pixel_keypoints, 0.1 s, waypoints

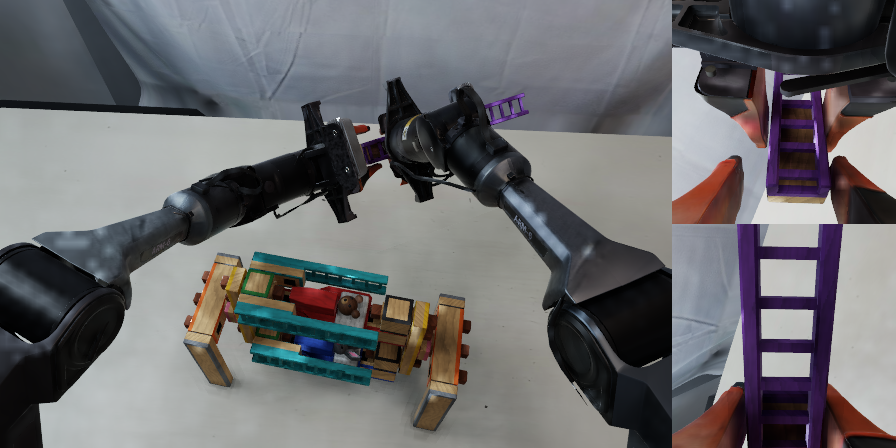R 85 -115 767, -17 -9 98, 29 95 14, 31. L 42 -105 749, 72 -33 61, 31 94 15, 45. Camera 758, 0 -55 -83

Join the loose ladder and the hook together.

R586374500557371503560392497 L461426491533427493518357492
